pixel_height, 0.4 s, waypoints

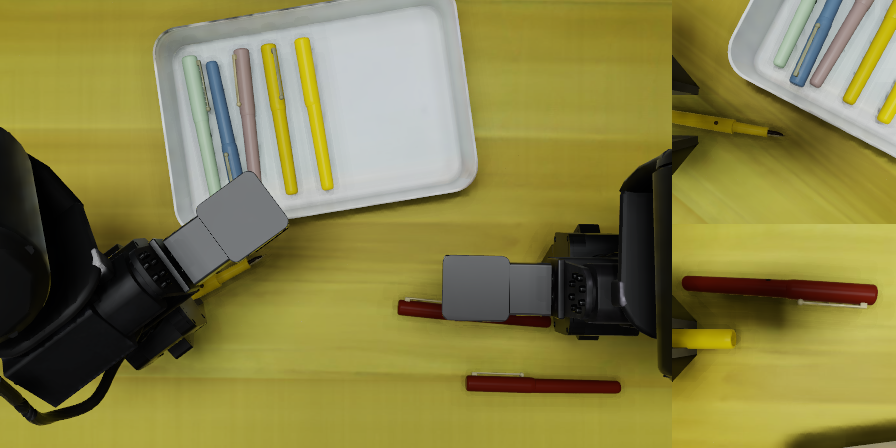R 192 683 -36, 0 100 0, 1 0 100, 13. L -151 645 -49, 0 100 0, 60 0 -80, 32. Camera 698, -2 100 2, 100 2 0

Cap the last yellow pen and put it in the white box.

R560277014500500500487 L153313043500517500501
